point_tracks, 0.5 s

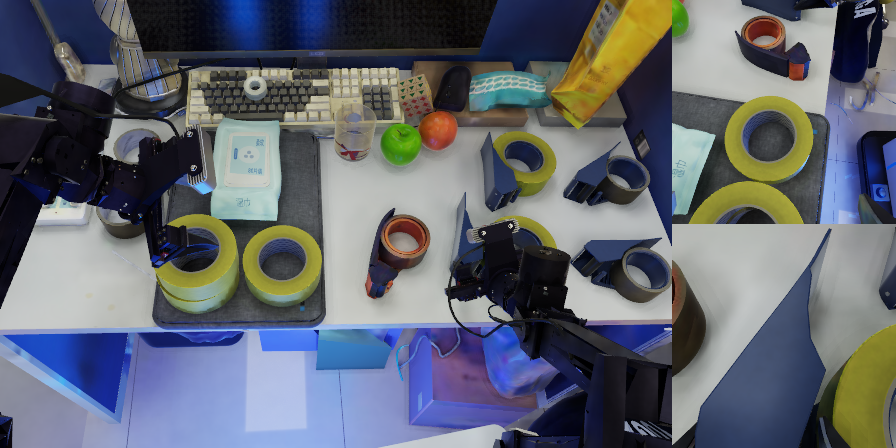R 234 64 922, -26 -34 90, 95 -24 19, 51. L -165 -14 679, 66 24 71, 21 85 -48, 87. Camera 858, 6 -51 -86
0: (511.6, 293.3, 0.813)
1: (453.7, 266.7, 0.915)
2: (491.0, 256.4, 0.928)
10: (114.9, 186.1, 0.593)
11: (209.7, 250.2, 0.653)
12: (201.5, 178.9, 0.705)

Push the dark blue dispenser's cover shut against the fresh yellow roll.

0: (524.9, 282.3, 0.769)
1: (464.3, 257.4, 0.874)
2: (504.3, 248.0, 0.886)
10: (114.9, 186.1, 0.593)
11: (209.7, 250.4, 0.653)
12: (201.5, 178.8, 0.705)
